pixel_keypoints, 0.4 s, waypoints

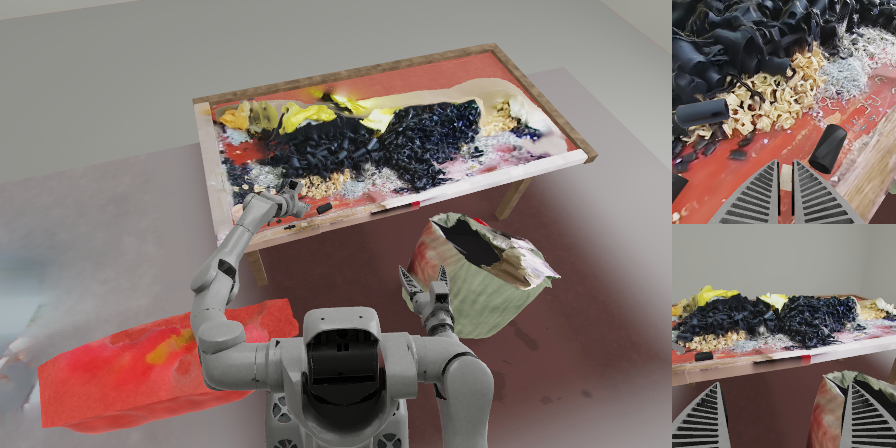R 263 139 1213, -4 -58 81, 100 -3 2, 119. L -119 -74 1562, 29 -5 96, 89 37 -25, 13. Camera 1320, 1 -55 -83

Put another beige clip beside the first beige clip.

R594610500564568500606566500 L462480489476481490471478489
